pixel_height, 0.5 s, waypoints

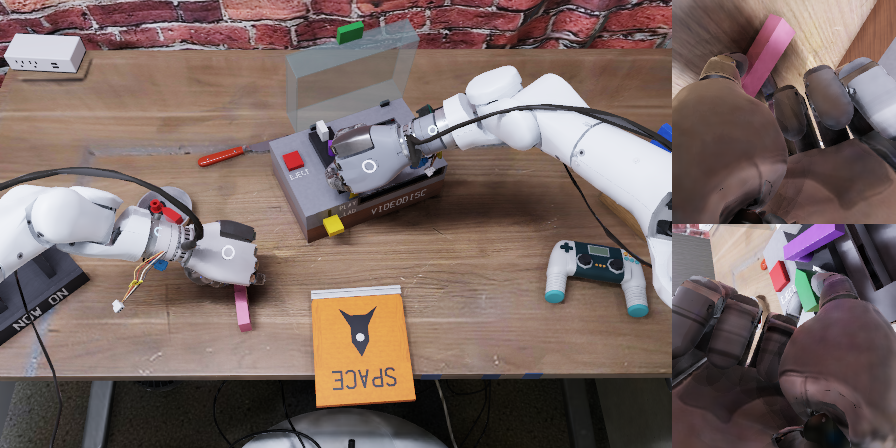R 13 755 589, -35 61 71, 92 10 37, 13, tips -56 -153 231, -54 -173 231, -28 -145 134, -8 -148 132, 10 -153 129. L -162 867 436, -5 91 41, 98 -4 21, 15, tips -64 154 216, -64 178 217, -32 146 134, -10 144 129, 6 152 117. Camera 880, 0 85 53, 100 0 0

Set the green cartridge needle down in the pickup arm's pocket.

R344170109500500500487i500500500m500500500r500500500 L239279013500499499485t500500500i500500500r500500500
